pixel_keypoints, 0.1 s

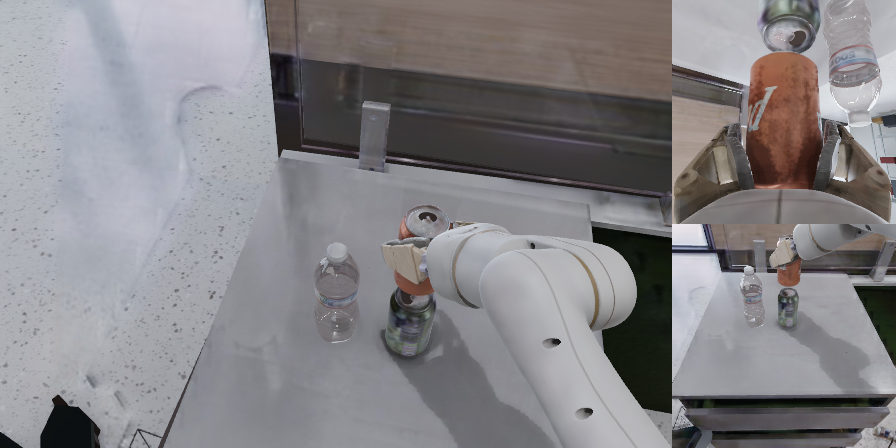R 108 26 753, -31 -12 94, -92 30 -26, 70. Camera 803, 1 -65 -76

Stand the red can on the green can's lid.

R634571501602535494569552508
